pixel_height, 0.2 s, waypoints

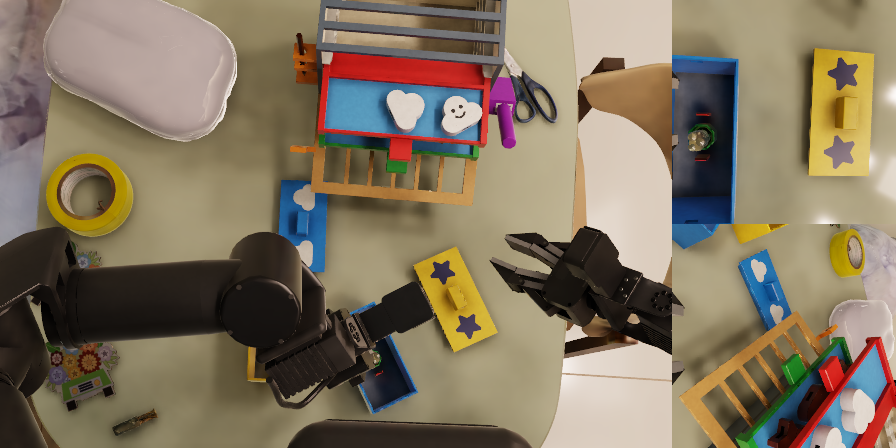R 218 972 181, -66 60 45, 56 -1 83, 28. L 26 1041 77, 24 96 12, 44 1 -90, 28. Camera 1168, 0 97 22, 100 0 0

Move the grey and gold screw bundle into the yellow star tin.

R524252196500503502501 L364349123498501504499
